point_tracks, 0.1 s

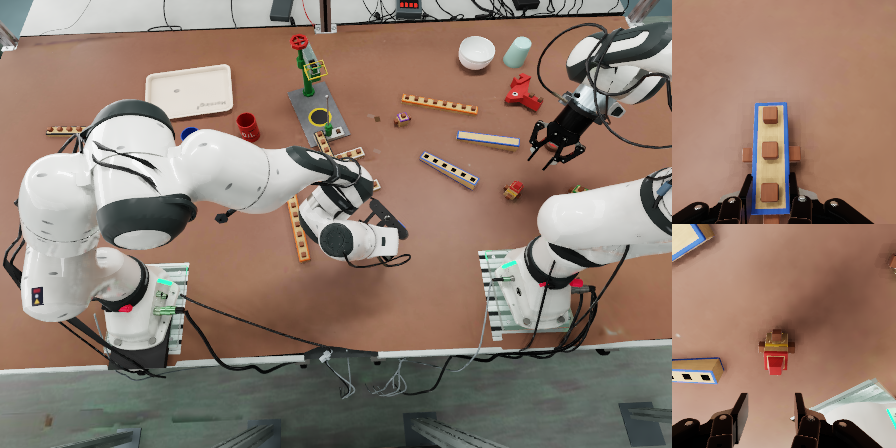R 558 -172 1034, -31 67 67, 76 60 -26, 43. L 131 48 1065, 39 4 92, 65 70 -30, 32. Camera 1030, -1 -39 -92
0: (570.1, 124.7, 0.953)
1: (528.4, 155.4, 1.042)
2: (548.7, 168.1, 1.026)
10: (369.1, 240.6, 0.955)
11: (388.2, 247.3, 1.057)
12: (375.8, 234.3, 1.073)

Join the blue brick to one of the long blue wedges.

0: (570.0, 124.8, 0.953)
1: (528.4, 155.6, 1.042)
2: (548.6, 168.2, 1.026)
10: (368.7, 240.3, 0.953)
11: (384.0, 243.1, 1.060)
12: (379.2, 238.0, 1.067)
